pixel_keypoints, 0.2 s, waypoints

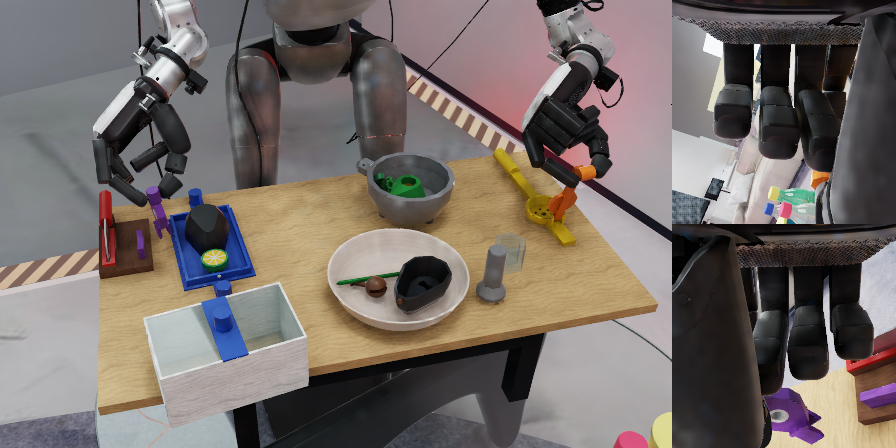R -240 -37 967, 49 86 -18, -84 40 -38, 16, tips 5 102 211, -9 160 199, -14 78 131, -32 79 122, -51 87 115. L 344 -68 1007, 35 94 -3, 89 -33 31, 22, tips -57 -98 196, -70 -165 185, -50 -79 119, -66 -78 108, -83 -83 96. Camera 874, 0 -79 -62

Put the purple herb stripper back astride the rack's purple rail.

R279329518313444515299449522t500500500m500500500 L716306502752425501740431507i500500500
